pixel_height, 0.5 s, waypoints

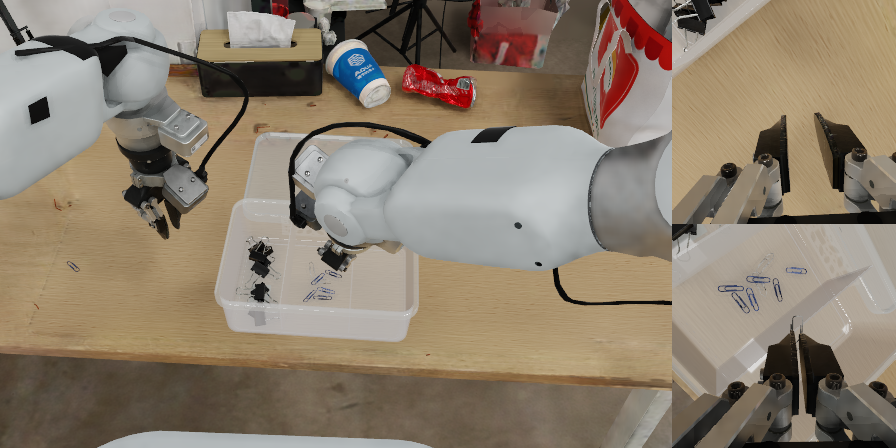R 27 742 597, -1 89 45, 61 -36 71, 6. L -221 752 645, -3 100 8, -56 5 -83, 18. Camera 865, 1 75 66, 100 -1 0

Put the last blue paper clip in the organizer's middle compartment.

R325256095506526510494 L121233089500500500501
